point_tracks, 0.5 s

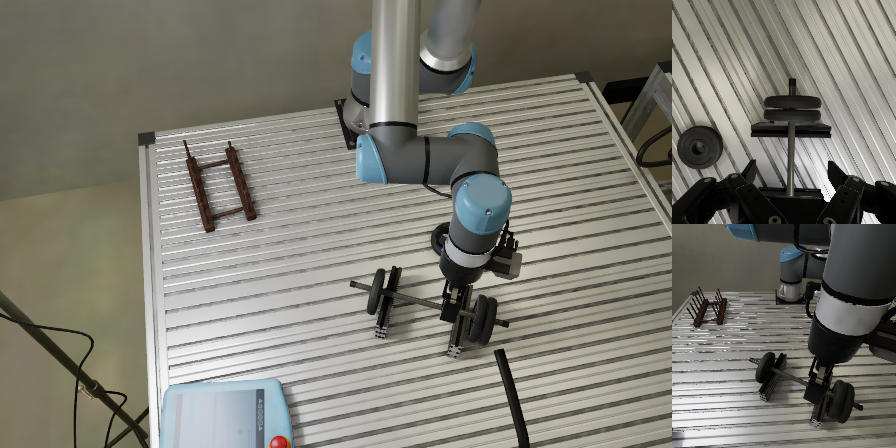R 210 132 1118, 0 54 84, -29 81 -52, 88. Camera 1126, 0 -55 -84
0: (461.7, 264.5, 1.017)
1: (455.6, 271.2, 1.146)
2: (444.6, 322.0, 1.090)

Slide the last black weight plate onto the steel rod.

0: (462.0, 264.0, 1.015)
1: (455.9, 271.6, 1.143)
2: (444.9, 322.3, 1.087)
